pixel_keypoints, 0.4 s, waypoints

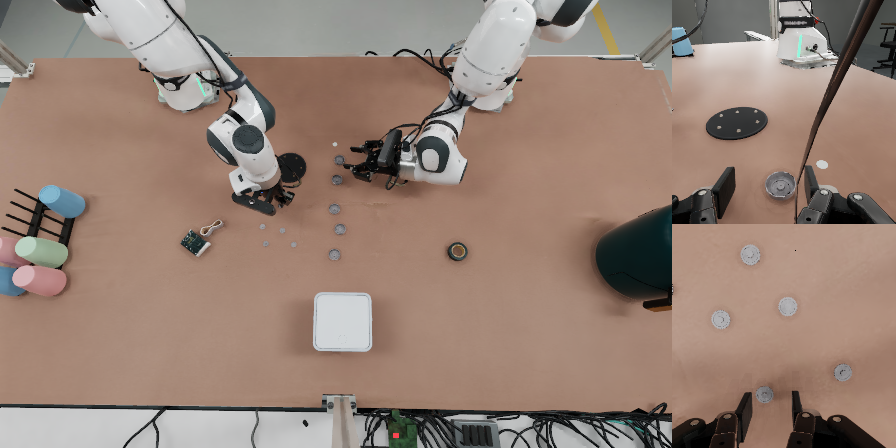R -187 -71 1118, 1 33 94, -93 -34 13, 38. L 43 -212 1139, -87 -20 45, 36 -88 31, 63. Camera 1061, -1 -33 -94

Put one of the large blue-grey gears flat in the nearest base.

R437446515453475513434464514 L543410513514388512505415516
